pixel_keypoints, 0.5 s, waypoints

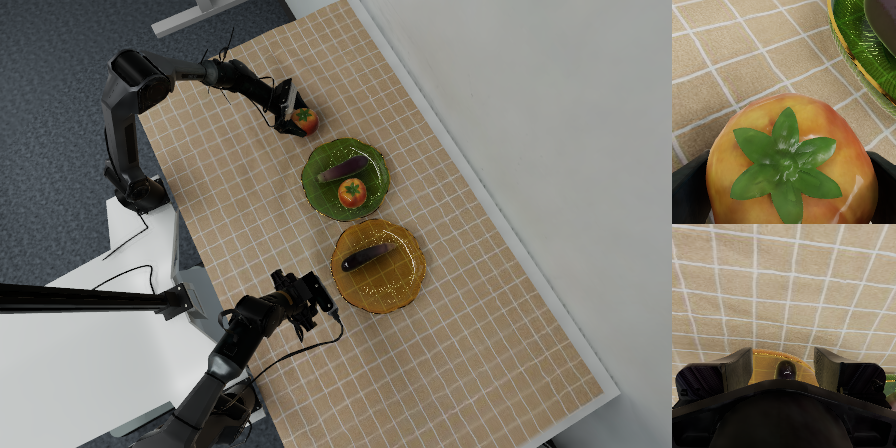R -70 161 804, 29 2 96, -57 -80 19, 55. L -93 -295 1002, 74 38 56, -14 89 -43, 76. Camera 942, 0 -23 -97

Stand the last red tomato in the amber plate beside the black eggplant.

R448618500480625499460581501 L434299450466357454472321453
